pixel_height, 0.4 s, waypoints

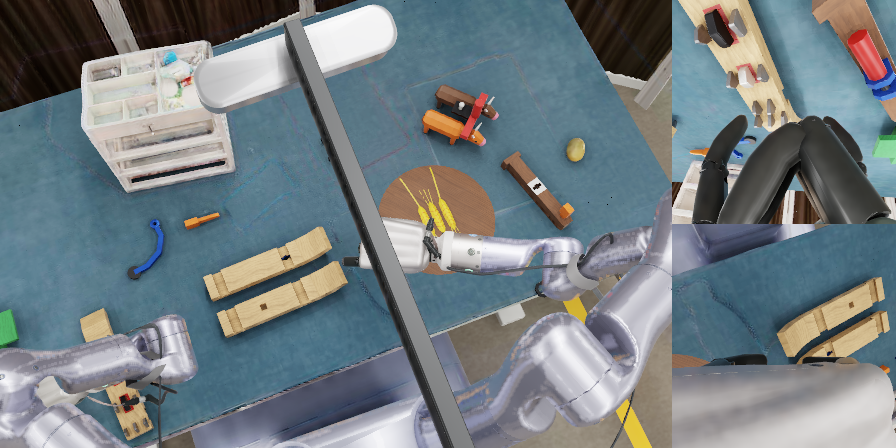R 47 1112 350, -34 93 -12, -94 -34 0, 32, tips -14 96 115, -32 119 142, -31 74 86, -43 74 67, -58 71 57. L -414 1182 185, 3 88 48, -98 11 -14, 63, tips 25 86 130, 44 135 145, 34 77 77, 47 83 63, 62 81 51. Camera 1262, 0 94 35, 100 0 0

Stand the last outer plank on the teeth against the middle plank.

R365264150500500500505t500500499i500500500m500500500 L118389053490463511506t500501499
